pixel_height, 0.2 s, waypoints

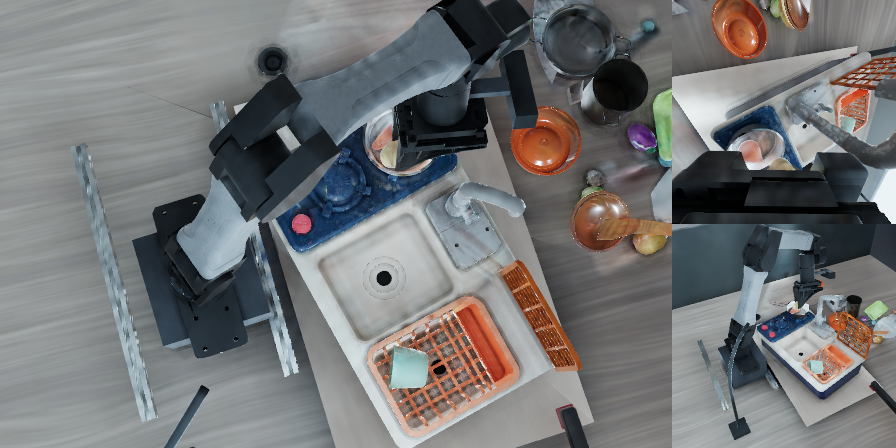R 72 1339 274, 0 93 -37, 10 -37 -92, 30. Camera 1525, 0 99 14, 100 0 0

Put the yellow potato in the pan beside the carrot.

R404148189500500495496
